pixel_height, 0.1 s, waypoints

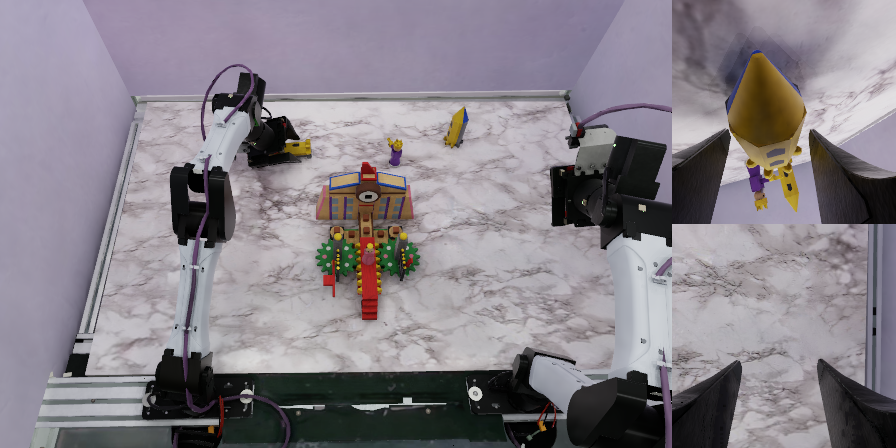R 422 720 451, 11 70 70, 98 -17 2, 56. L -99 920 734, 33 91 26, -7 -26 96, 57. Camera 944, 0 87 50, 100 0 0

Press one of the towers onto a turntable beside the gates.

R571206224500499500501 L294150023500499501501
